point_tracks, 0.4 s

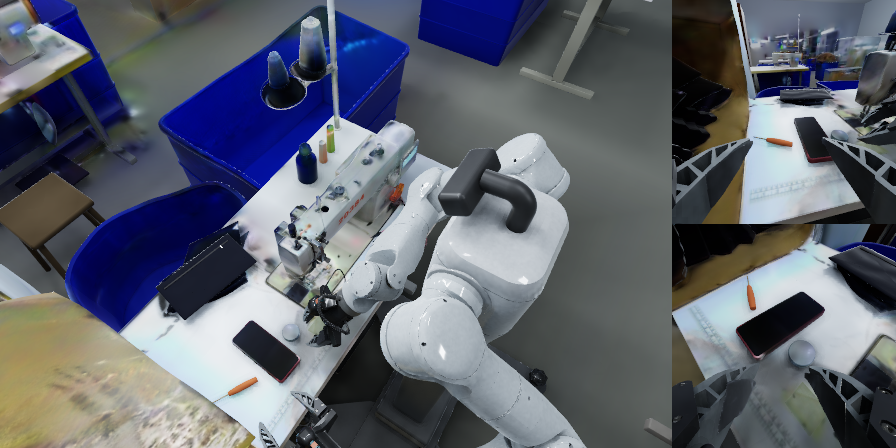R -64 262 1065, -63 55 55, -21 -80 56, 55. L -116 385 894, -67 -38 64, 71 -58 40, 78. Camera 1091, -1 -58 -82
0: (340.8, 309.3, 0.998)
1: (312.6, 345.6, 1.044)
2: (307.3, 316.7, 1.086)
10: (317.0, 453.3, 0.817)
11: (297.6, 393.9, 0.913)
12: (261.2, 429.3, 0.874)

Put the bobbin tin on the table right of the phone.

0: (346.5, 311.2, 0.990)
1: (317.1, 347.6, 1.034)
2: (311.9, 318.2, 1.077)
10: (316.9, 453.2, 0.817)
11: (297.7, 393.6, 0.913)
12: (260.9, 429.5, 0.874)
